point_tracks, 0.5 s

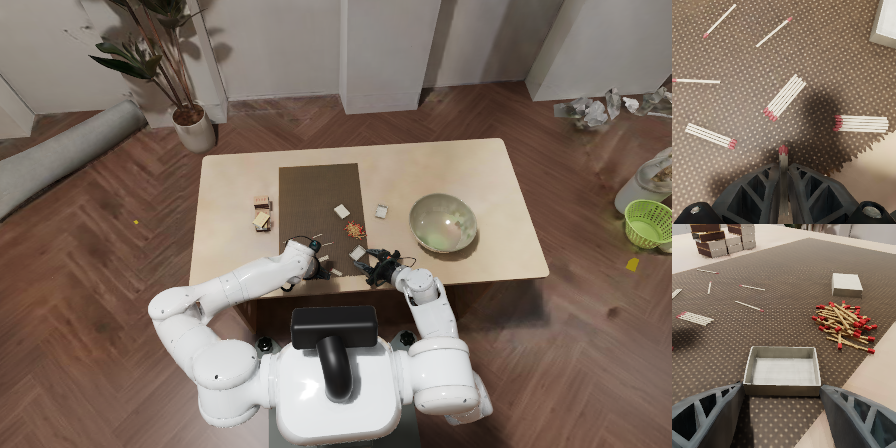R 87 111 1373, -63 -30 71, 69 -63 35, 49. L -73 150 1321, 16 19 97, 90 39 -22, 4. Camera 1262, -1 -49 -87
0: (387.5, 270.5, 1.287)
1: (354.9, 263.6, 1.361)
2: (368.7, 250.2, 1.385)
10: (304.9, 266.9, 1.205)
11: (316.7, 271.7, 1.318)
12: (310.2, 268.6, 1.323)

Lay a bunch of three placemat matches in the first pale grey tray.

0: (387.5, 270.4, 1.287)
1: (355.1, 263.3, 1.361)
2: (368.4, 250.2, 1.384)
10: (320.3, 257.8, 1.215)
11: (331.3, 264.1, 1.327)
12: (326.0, 260.9, 1.333)
